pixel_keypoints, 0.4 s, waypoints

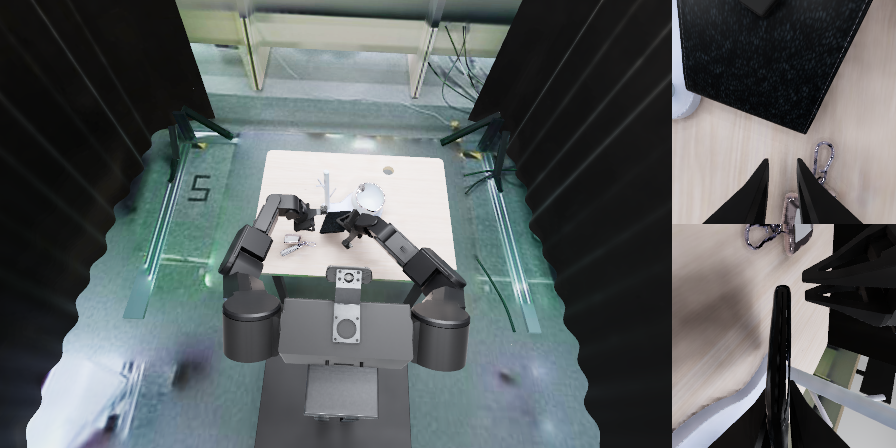R 16 -10 1403, -74 -12 66, -48 -60 -64, 11. L -92 12 1411, 39 44 81, 7 86 -50, 20. Camera 1300, 2 -49 -87

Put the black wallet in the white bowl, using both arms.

R551444417532456436528449445 L466499492476530493476513497
